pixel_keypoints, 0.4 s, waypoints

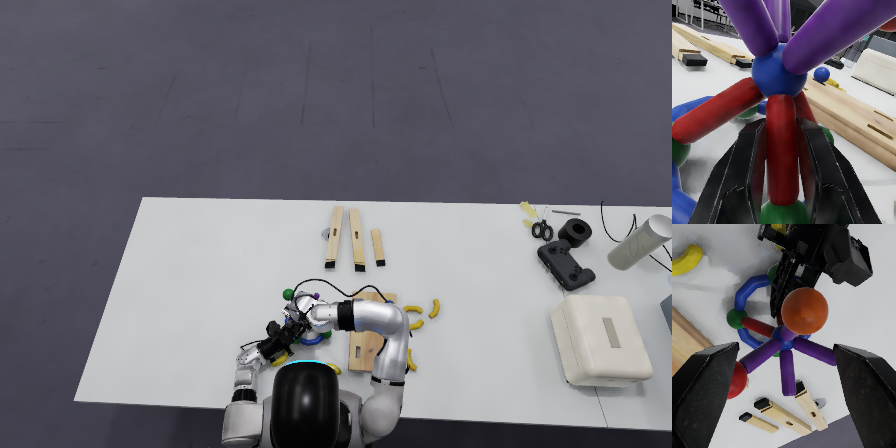R -92 249 1037, -13 41 90, -83 -54 13, 55. L -95 287 1159, 82 -49 31, 55 47 -69, 17. Camera 1184, 0 -54 -84

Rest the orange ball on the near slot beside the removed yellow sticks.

R461635526470663523444636522 L431686500468653505465647495
